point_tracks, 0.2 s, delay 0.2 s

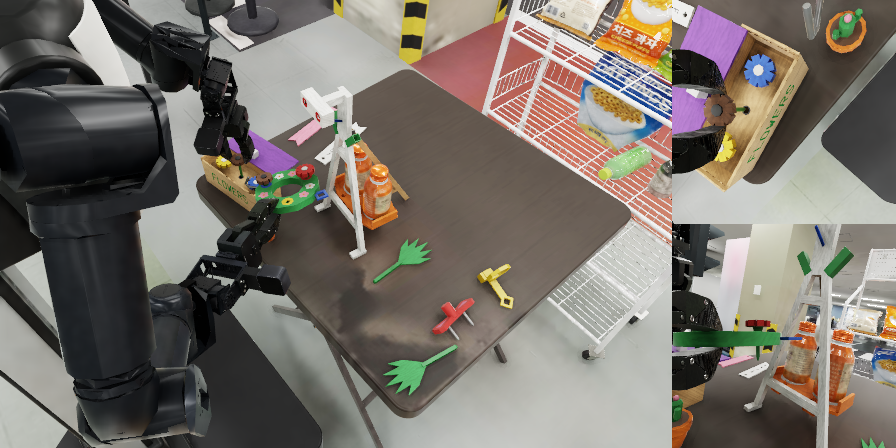R -124 -38 1071, 40 -63 67, 16 76 63, 16. L -234 -156 1245, 1 49 87, -98 -16 10, 35. Camera 820, 0 -63 -78
0: (245.7, 244.2, 0.991)
1: (273.5, 198.8, 1.059)
2: (277.6, 212.6, 1.082)
10: (228.6, 126.1, 1.140)
11: (227.2, 157.0, 1.248)
12: (249.3, 160.5, 1.242)

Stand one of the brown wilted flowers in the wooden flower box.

0: (245.7, 244.1, 0.991)
1: (274.4, 201.9, 1.064)
2: (276.7, 209.6, 1.077)
10: (229.1, 130.5, 1.150)
11: (234.4, 161.9, 1.256)
12: (242.4, 163.2, 1.254)
